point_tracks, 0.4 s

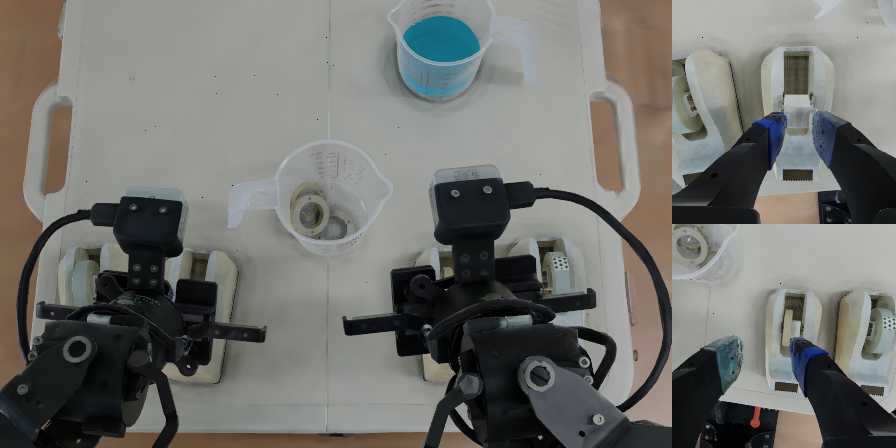R 83 41 619, -7 -22 97, 99 -11 5, 29. L -127 58 667, 7 -15 99, 99 10 -5, 18. Camera 733, -3 -29 -96
0: (485.0, 333.2, 0.502)
1: (413.4, 281.1, 0.618)
2: (477.2, 273.9, 0.620)
10: (135.0, 338.1, 0.549)
11: (203.6, 297.8, 0.666)
12: (158.4, 292.9, 0.668)

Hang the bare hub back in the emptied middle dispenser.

0: (474.6, 317.6, 0.530)
1: (424.6, 280.3, 0.649)
2: (478.0, 278.3, 0.648)
10: (136.8, 339.1, 0.550)
11: (195.3, 298.0, 0.667)
12: (171.3, 295.6, 0.668)
